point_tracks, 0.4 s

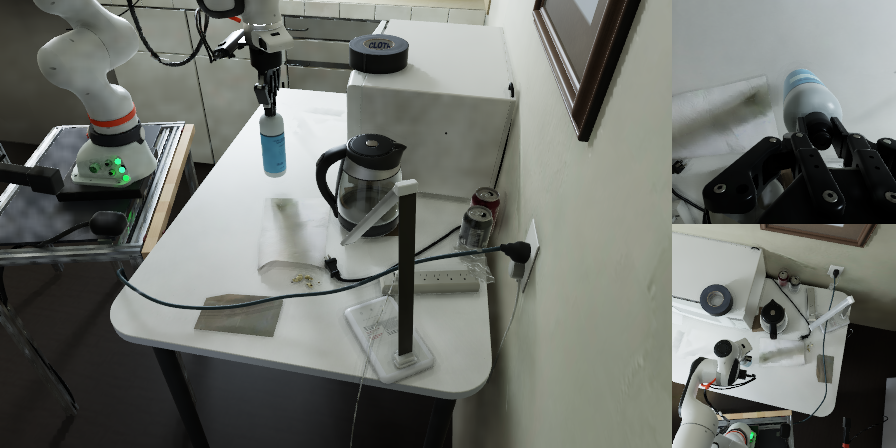R -166 -291 1219, -1 77 64, 20 -63 75, 28. Camera 795, 0 -76 -64
0: (266.5, 62.1, 1.142)
1: (267.3, 113.0, 1.201)
2: (273.1, 104.6, 1.237)

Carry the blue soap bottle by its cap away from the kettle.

0: (268.3, 35.5, 1.229)
1: (271.5, 82.0, 1.299)
2: (272.9, 78.9, 1.314)
